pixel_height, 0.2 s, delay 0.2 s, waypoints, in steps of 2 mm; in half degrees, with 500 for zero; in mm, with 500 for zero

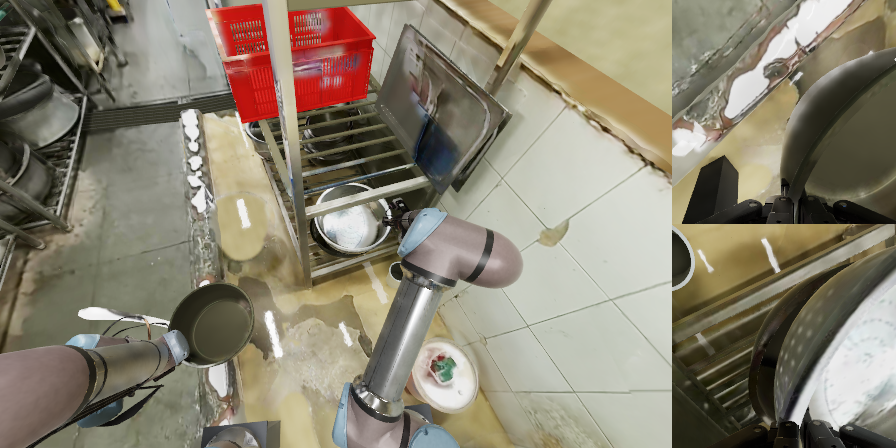R 271 1013 641, -32 84 45, -93 -36 2, 5. L -437 972 90, 39 92 4, 38 -20 90, 4. Camera 1432, 4 85 53, 100 -4 0

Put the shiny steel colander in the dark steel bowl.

R384222206502503501496 L186359230500500500496
